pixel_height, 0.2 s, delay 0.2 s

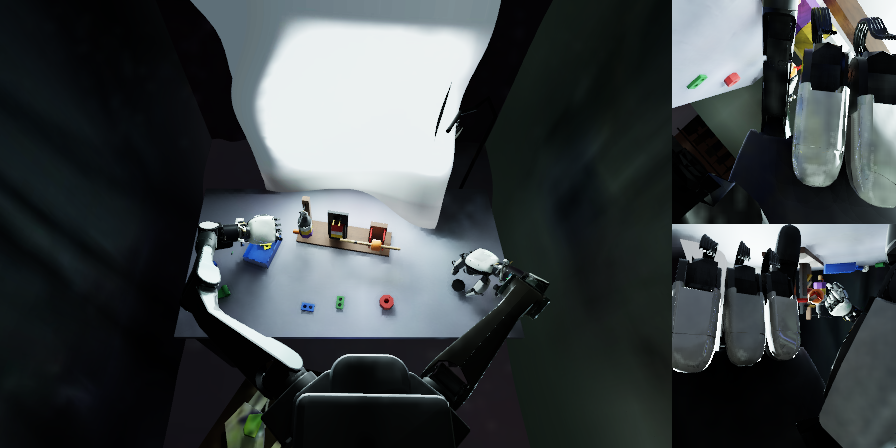R 436 1206 487, -73 59 -34, 42 0 -91, 65, tips 41 121 75, 45 29 82, 22 79 11, 36 77 -2, 48 77 -19. L -257 1156 654, -5 96 26, 99 0 17, 47, tips 18 -110 82, 19 -36 84, 16 -73 18, 32 -72 8, 49 -71 -4. Camera 1248, 0 86 51, 100 0 0

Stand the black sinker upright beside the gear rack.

R460284030499501501497t500501500i500499500 L263233092500500500507t500501500i500500500
